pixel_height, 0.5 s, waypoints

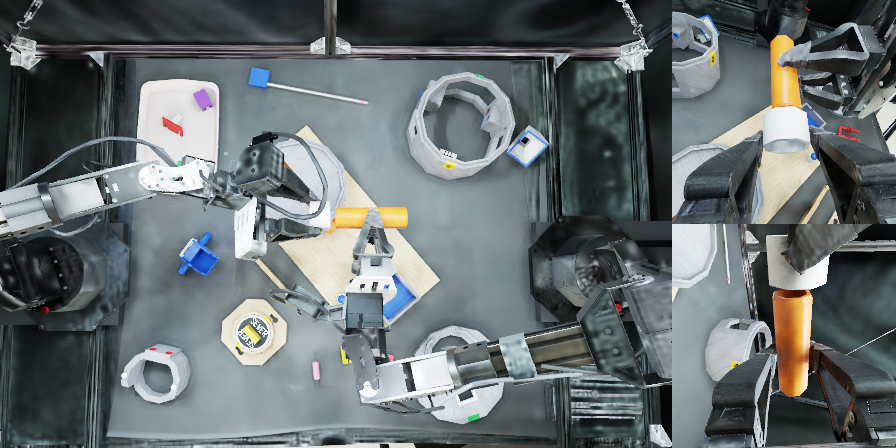R 62 617 66, 0 30 95, -1 -95 30, 28. L -19 615 74, 87 48 -14, 1 -31 -95, 37. Camera 846, 2 99 10, 100 -2 0

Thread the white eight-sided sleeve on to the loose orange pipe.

R371221235500500501472 L316217234500501499463
